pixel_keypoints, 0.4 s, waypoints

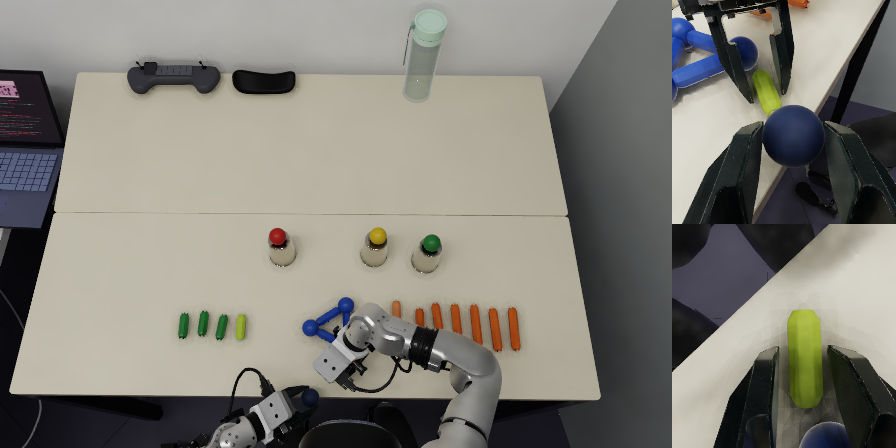R 1 281 979, -33 71 63, -73 -61 30, 27. L -50 316 922, 80 -25 55, 50 79 -36, 33. Camera 1020, -1 -42 -91

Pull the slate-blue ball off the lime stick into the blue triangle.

R524662486510727488494704486 L414804499476765506470750493
